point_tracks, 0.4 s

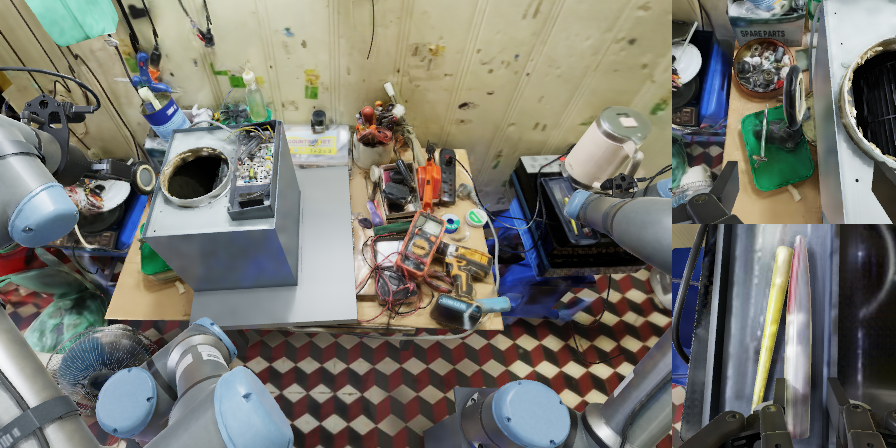R 772 0 1168, -3 24 97, 99 -11 5, 30. L -451 -91 758, 1 7 100, 100 0 -1, 87. Camera 999, -1 -55 -84
0: (618.9, 213.7, 1.051)
1: (581.8, 225.0, 1.167)
2: (597.5, 223.2, 1.169)
10: (63.5, 164.5, 0.638)
11: (134.3, 177.9, 0.757)
12: (80.4, 178.1, 0.758)

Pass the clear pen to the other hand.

0: (619.8, 213.5, 1.052)
1: (582.5, 225.0, 1.167)
2: (597.9, 222.9, 1.170)
